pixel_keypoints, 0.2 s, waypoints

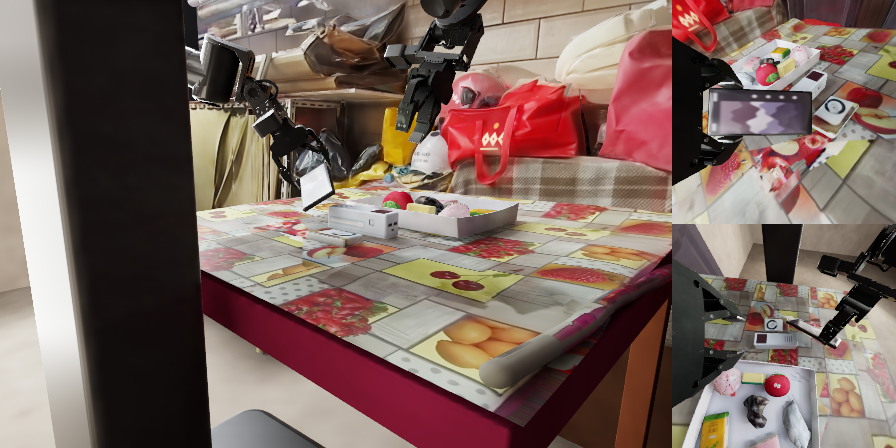R 141 -175 835, -41 91 -1, 59 27 76, 45. L -46 -103 961, 55 79 27, -84 52 18, 73. Camera 203, 0 -98 -21

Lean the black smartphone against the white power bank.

R595279507561352507577374507 L450361476477438478496415490
